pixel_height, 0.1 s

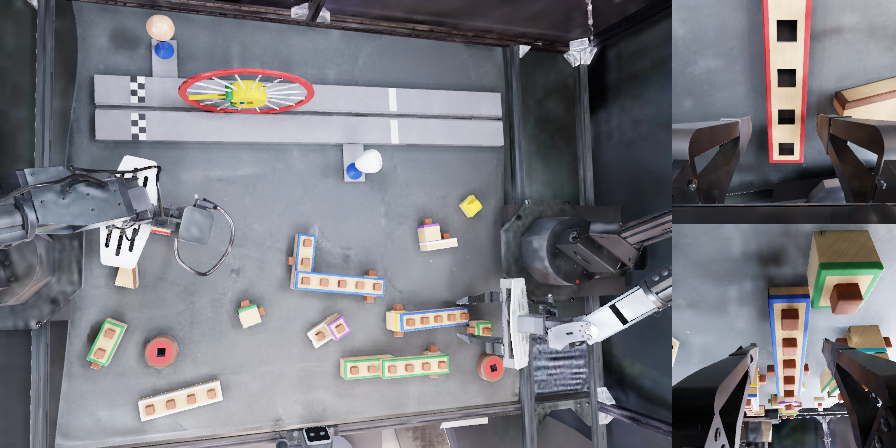R 472 824 -108, -48 87 -2, 3 0 -100, 50. L -101 823 67, 0 100 0, -17 0 -99, 49. Camera 870, 27 96 7, 96 -27 0

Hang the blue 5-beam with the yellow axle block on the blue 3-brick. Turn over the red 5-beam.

R453318029500500501501 L132218023499500501501
